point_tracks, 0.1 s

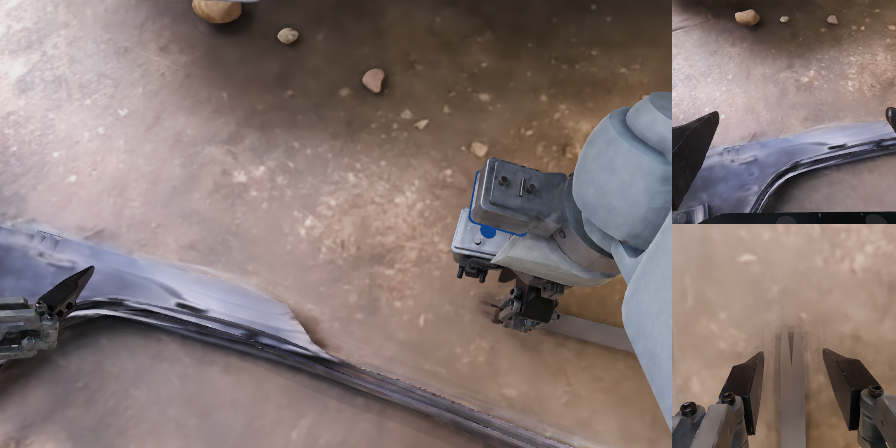R 158 71 773, -12 34 93, 23 -91 36, 41. L -219 11 587, 36 -42 83, 89 41 -18, 101. Camera 765, 0 -41 -91
0: (547.9, 262.1, 0.661)
1: (496.4, 329.2, 0.762)
2: (506.5, 269.1, 0.784)
10: (-99.7, 325.3, 0.487)
11: (104.5, 274.0, 0.576)
12: (-33.6, 205.1, 0.598)

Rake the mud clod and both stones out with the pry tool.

0: (547.7, 263.8, 0.663)
1: (496.2, 330.6, 0.764)
2: (506.4, 270.3, 0.786)
10: (-99.4, 325.9, 0.487)
11: (104.8, 274.5, 0.576)
12: (-33.3, 205.4, 0.598)
